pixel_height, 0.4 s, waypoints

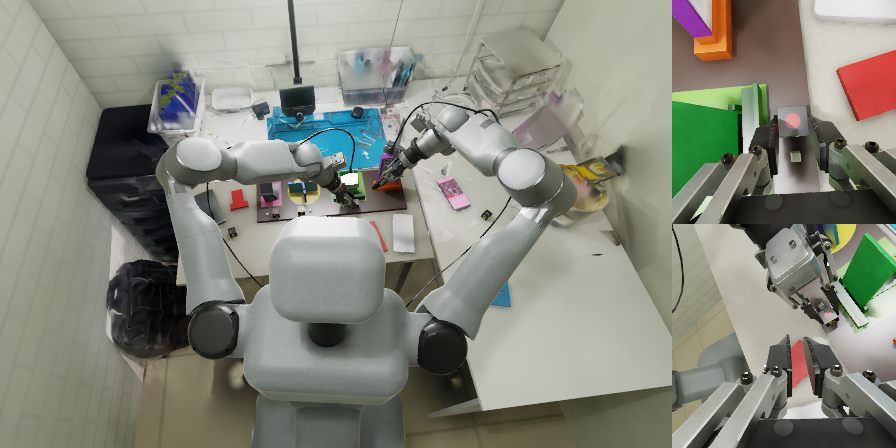R 134 959 687, -61 78 -14, 32 41 85, 15. L 77 1100 715, 50 87 6, 11 0 -99, 24. Camera 1140, 1 87 50, 100 -1 0

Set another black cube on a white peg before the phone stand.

R376186180500500500501 L339197087500499500476
